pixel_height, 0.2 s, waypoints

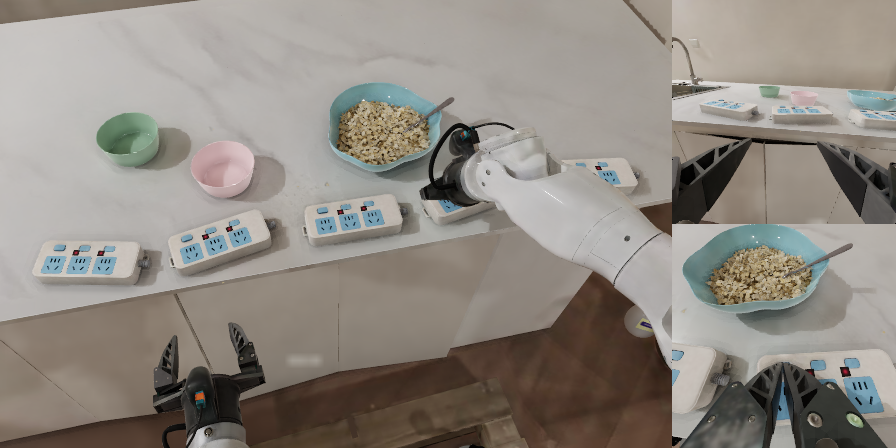R 191 750 619, -19 82 54, 94 0 33, 0. L -194 744 328, -27 18 95, 96 -3 28, 76. Camera 791, 0 81 58, 100 0 0

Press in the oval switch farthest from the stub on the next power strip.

R439181063500500500500
